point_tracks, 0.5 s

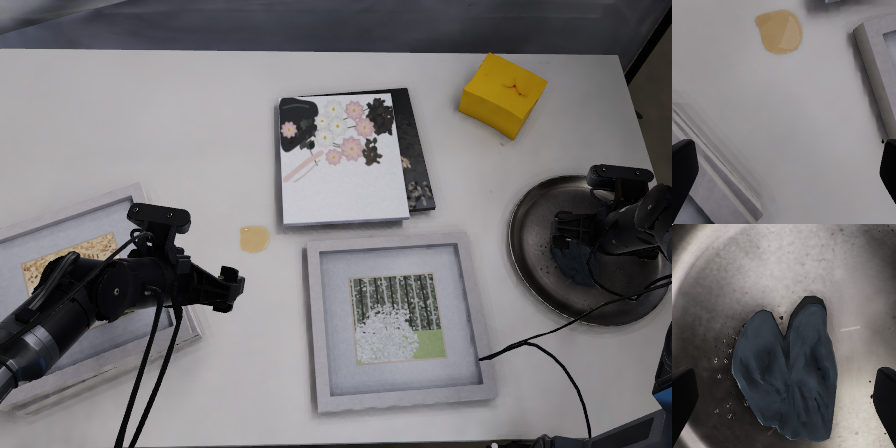R 391 24 887, 0 15 99, 99 13 -2, 98. L -180 71 769, 27 5 96, 95 16 -27, 100. Camera 860, 4 -42 -91
0: (628.6, 228.2, 0.768)
1: (551.1, 234.7, 0.888)
2: (627.8, 244.4, 0.886)
10: (149.6, 281.5, 0.654)
11: (242.1, 285.8, 0.753)
12: (162.8, 269.3, 0.786)

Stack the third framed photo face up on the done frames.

0: (630.8, 226.5, 0.763)
1: (552.2, 232.9, 0.883)
2: (630.3, 242.7, 0.881)
10: (149.6, 281.6, 0.654)
11: (242.1, 285.9, 0.753)
12: (162.7, 269.5, 0.786)
